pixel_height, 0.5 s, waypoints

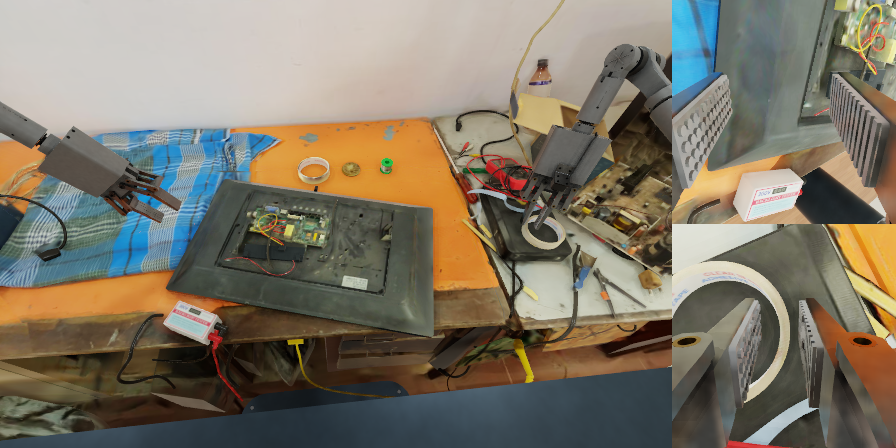R 442 560 441, -17 91 -38, -91 0 41, 20. L -345 505 418, 59 81 0, 80 -59 5, 51. Base. Head -6 53. Camera 634, 1 80 60, 100 -1 0

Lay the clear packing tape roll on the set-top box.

R539211104500500500502 L166210129500500500502 B500500500 E500500
